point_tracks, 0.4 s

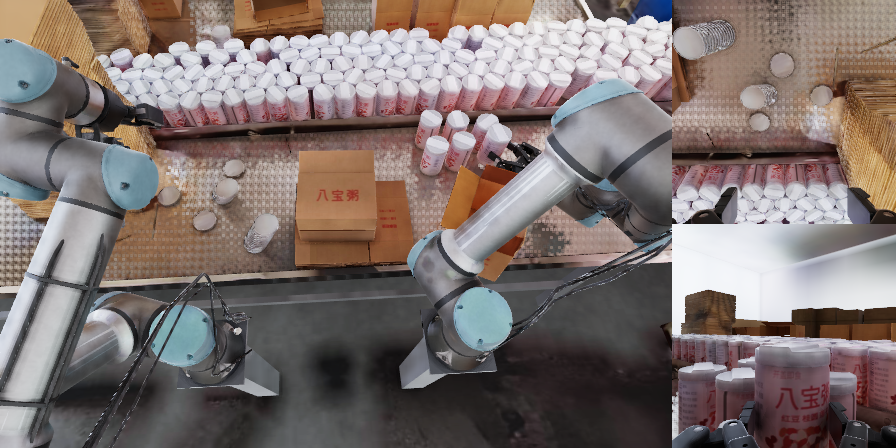R 472 -219 1145, -68 -64 35, 73 -61 30, 63. L -400 -197 788, -2 -3 100, -100 5 -2, 88. Camera 1020, -2 -47 -88
0: (533.7, 173.3, 1.103)
1: (489.5, 156.8, 1.133)
2: (506.6, 141.0, 1.158)
10: (101.5, 110.1, 0.669)
11: (109.0, 126.8, 0.788)
12: (163.1, 124.3, 0.789)

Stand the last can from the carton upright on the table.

0: (529.3, 179.2, 1.129)
1: (490.4, 159.1, 1.165)
2: (499.1, 151.1, 1.178)
10: (101.5, 110.1, 0.669)
11: (109.0, 126.7, 0.788)
12: (163.1, 124.3, 0.789)
